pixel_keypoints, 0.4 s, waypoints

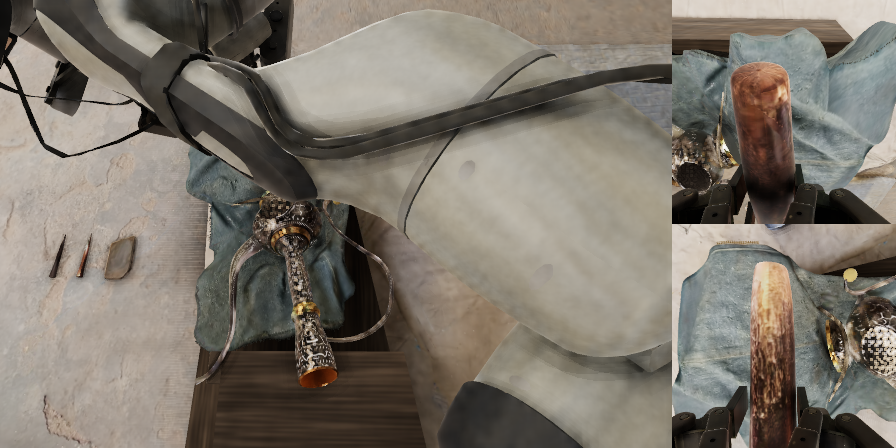R -121 -157 601, 12 39 91, -2 92 -39, 45. L -189 -156 604, 55 33 77, 0 -92 39, 41. Camera 872, -4 -39 -92

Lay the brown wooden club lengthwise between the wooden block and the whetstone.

R389248502421310506416374498 L296266499373333487371350513
